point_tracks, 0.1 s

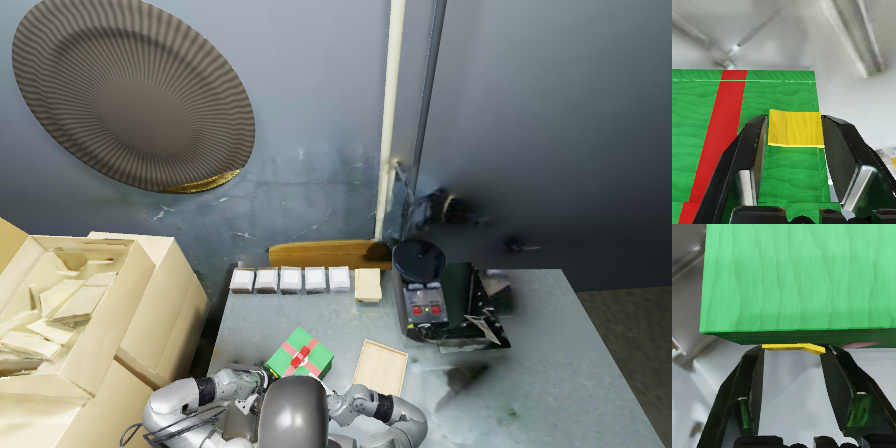R -75 505 908, -54 25 80, 62 -53 58, 36. L -189 459 939, 26 30 92, -79 -48 38, 35. Camera 1071, 1 -66 -75
0: (332.1, 406.1, 0.811)
1: (303.8, 405.2, 0.891)
2: (316.4, 389.0, 0.924)
10: (253.4, 382.6, 0.829)
11: (267.0, 369.9, 0.950)
12: (279.9, 382.1, 0.929)

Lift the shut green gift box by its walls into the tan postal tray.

0: (333.8, 404.2, 0.798)
1: (309.0, 398.0, 0.888)
2: (313.6, 392.1, 0.900)
10: (253.9, 380.5, 0.817)
11: (271.9, 371.6, 0.931)
12: (276.7, 376.0, 0.923)
